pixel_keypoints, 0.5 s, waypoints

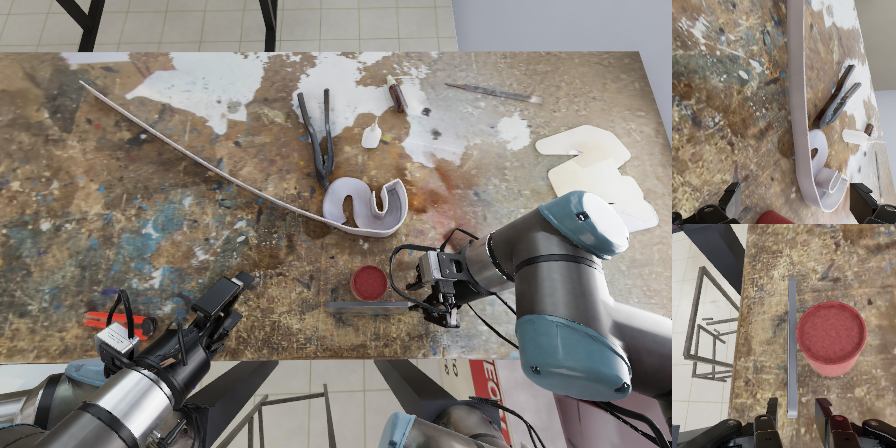R 151 140 547, -35 46 82, -2 -88 48, 34. L -149 115 464, 33 -40 85, 36 -78 -51, 88. Camera 682, 1 -25 -97

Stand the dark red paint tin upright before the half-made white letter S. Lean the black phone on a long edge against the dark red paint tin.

done
